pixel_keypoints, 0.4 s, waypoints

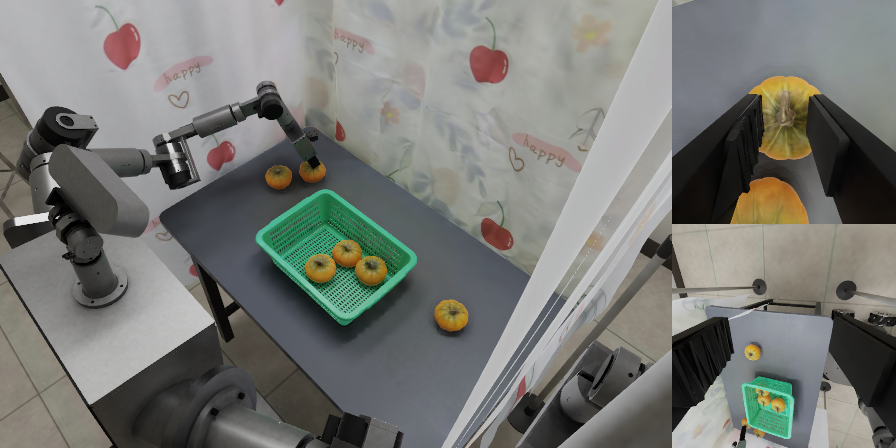R 287 266 649, 20 48 86, -66 71 -24, 72. L -72 -195 1464, 35 47 81, 43 69 -59, 30. Camera 1065, 0 -65 -76

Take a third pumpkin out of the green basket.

R732777500732759499695837501 L459357444480406444472386451
